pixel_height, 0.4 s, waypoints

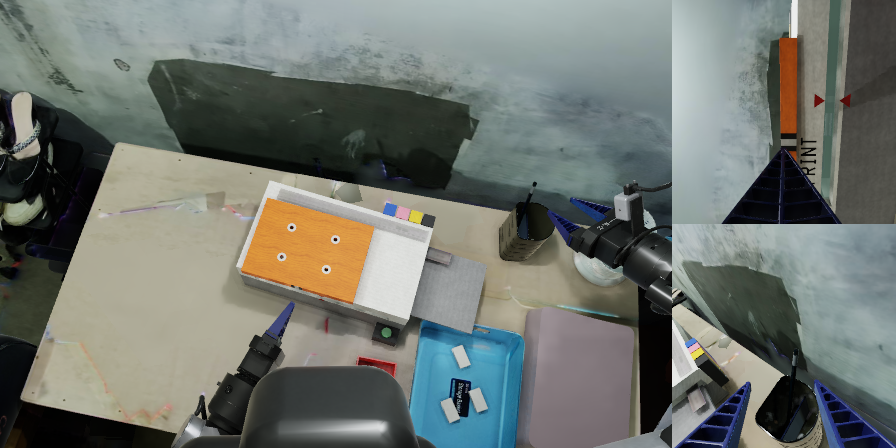R 440 988 422, -54 39 75, 84 20 51, 60. L -67 1075 251, 51 -1 86, 1 100 0, 0. Camera 1221, 1 93 36, 100 -2 0

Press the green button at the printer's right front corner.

R564207232500500500501 L295314126494552505500
